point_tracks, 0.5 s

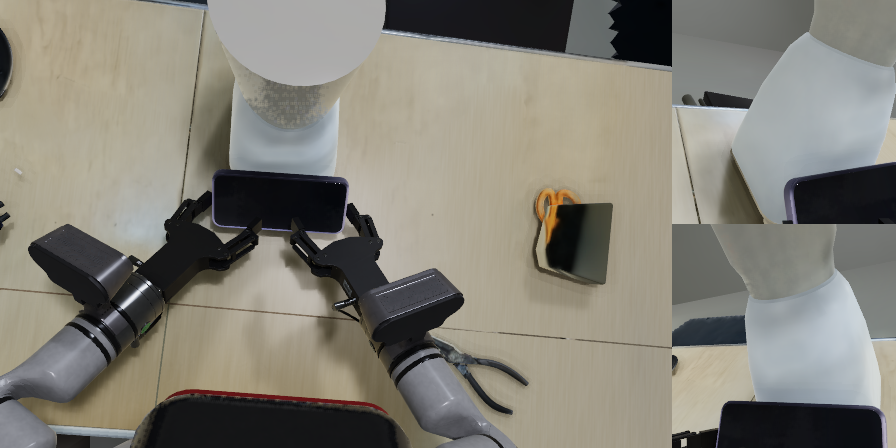R -11 -2 779, -44 -70 56, 89 -24 40, 66. L -130 -10 768, 52 -59 62, 85 44 -29, 66. Camera 848, 10 -12 -99
0: (373.4, 297.8, 0.711)
1: (294.4, 231.2, 0.762)
2: (357.3, 214.2, 0.796)
10: (158.6, 279.8, 0.694)
11: (256.8, 231.5, 0.756)
12: (199.7, 200.5, 0.781)

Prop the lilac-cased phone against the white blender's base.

0: (363.9, 286.2, 0.725)
1: (285.4, 222.3, 0.774)
2: (347.0, 205.2, 0.809)
10: (169.3, 266.5, 0.702)
11: (266.9, 220.3, 0.762)
12: (210.8, 188.7, 0.788)
